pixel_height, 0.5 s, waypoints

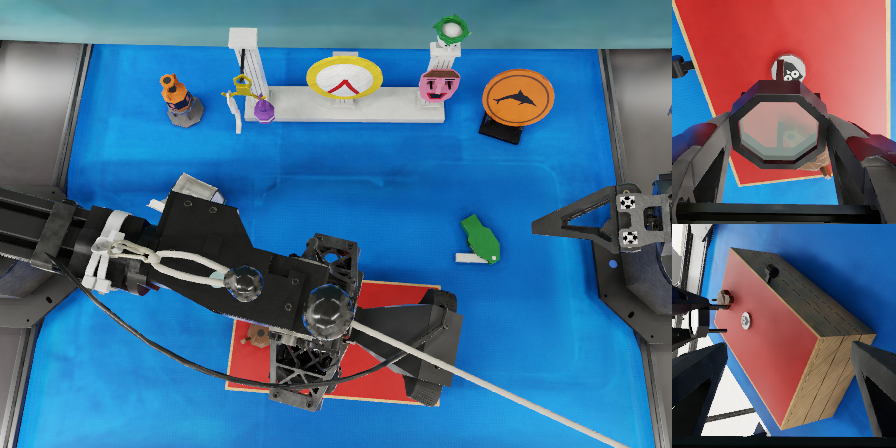R 225 480 139, -85 51 8, 52 82 25, 68. L -17 517 39, 5 100 -1, -25 0 -97, 49. Camera 687, -1 96 28, 100 1 0

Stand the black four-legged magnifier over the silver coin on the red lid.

R550227205500500498499 L323329155501502506457
